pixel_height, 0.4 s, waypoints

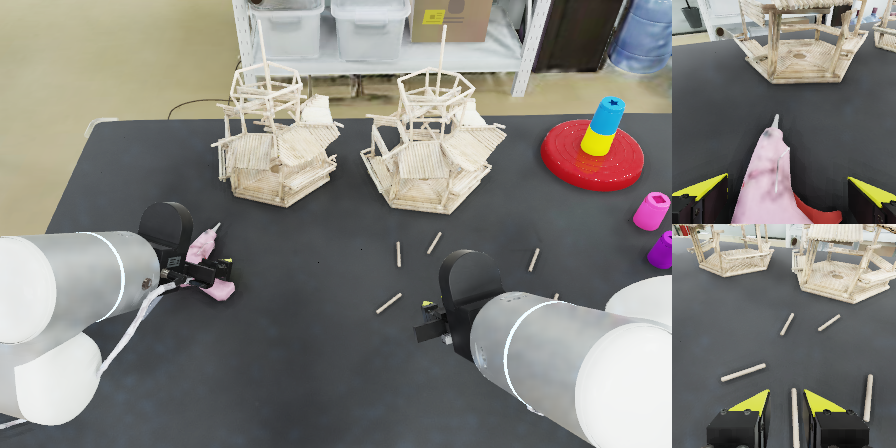R 127 642 419, -24 70 67, 95 2 32, 23. L -223 673 533, 25 71 66, 94 0 -35, 84. Camera 690, -1 74 67, 100 2 0

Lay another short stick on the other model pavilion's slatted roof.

R445317036500500498501 L201260016500500500501
